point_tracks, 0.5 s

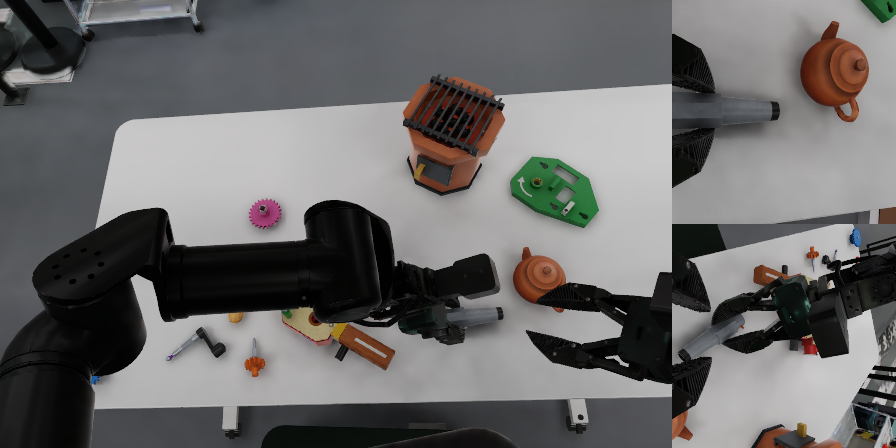R 273 128 680, -64 -3 77, 45 -83 33, 43. L 199 154 827, 56 30 77, 10 90 -42, 33. Camera 854, -9 -42 -90
0: (634.5, 336.3, 0.588)
1: (530.3, 339.2, 0.670)
2: (544.7, 298.0, 0.691)
10: (426.1, 305.4, 0.734)
11: (460.2, 333.6, 0.816)
12: (453.7, 302.3, 0.838)

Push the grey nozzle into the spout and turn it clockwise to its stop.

0: (634.5, 336.3, 0.588)
1: (530.2, 339.6, 0.670)
2: (544.9, 297.6, 0.691)
10: (425.9, 301.8, 0.710)
11: (457.6, 318.7, 0.801)
12: (454.7, 306.5, 0.809)
